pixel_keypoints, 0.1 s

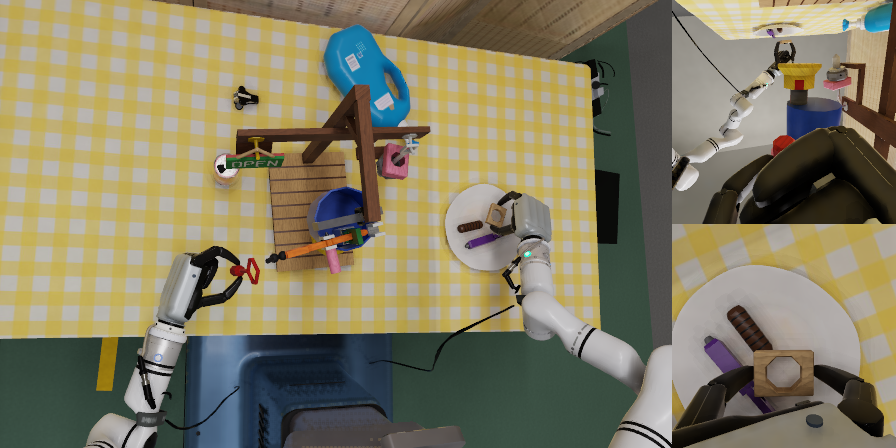R 372 -19 1106, -48 1 88, 37 -90 21, 49, tips -7 66 135, -6 135 142, -14 89 85, -32 88 81, -51 93 79. L -165 80 821, 96 -17 23, -17 -99 -2, 16, tips 13 76 132, 16 117 138, 20 86 84, 37 87 77, 56 94 73. Camera 1032, 25 -9 -96

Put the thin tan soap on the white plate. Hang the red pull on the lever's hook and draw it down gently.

R708485513662490517665479508t500499500i500500500 L334592501404559488406576488t500500500i500500500
